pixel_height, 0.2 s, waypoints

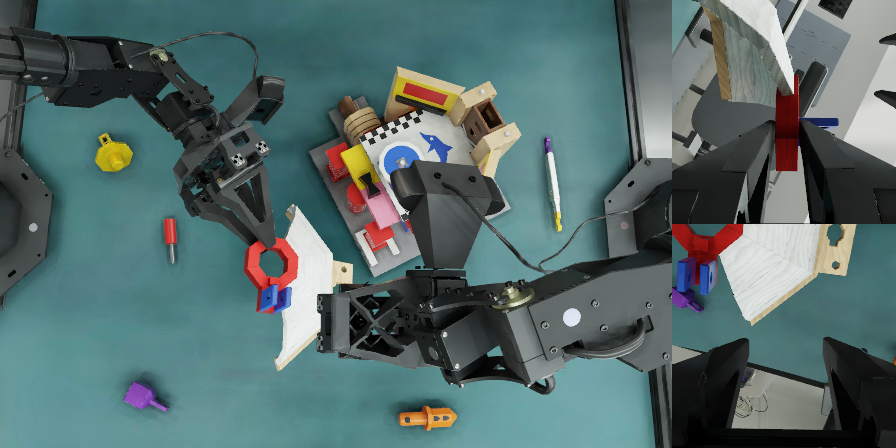R 41 551 28, -39 92 10, 92 38 3, 42. L -62 614 119, 57 19 -80, 46 -88 12, 12. Camera 784, 3 98 21, 100 -3 0

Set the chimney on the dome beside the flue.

R403340179540487498501 L248250183500500500488
